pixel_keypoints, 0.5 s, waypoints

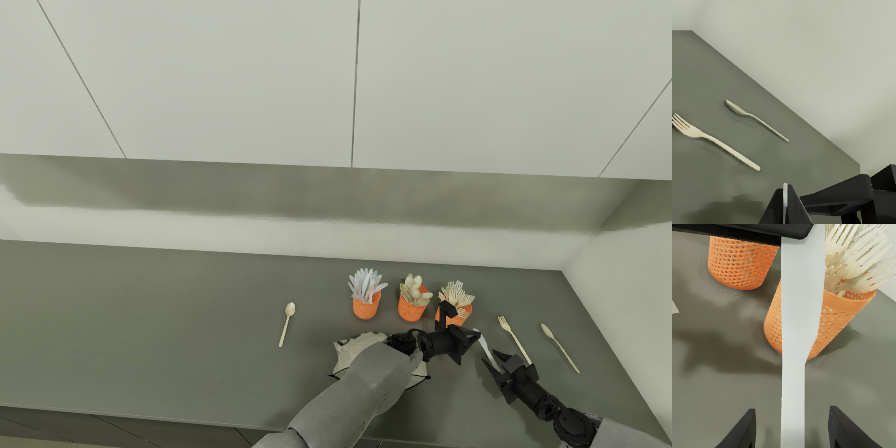R 424 367 749, -32 -29 90, 81 -58 10, 36. L 371 295 726, 97 -8 21, 22 14 -96, 1. Base. Camera 884, 0 -74 -67

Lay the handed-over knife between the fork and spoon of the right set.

R696755501648707502660692500 L599678500641668505637664495 B500500500
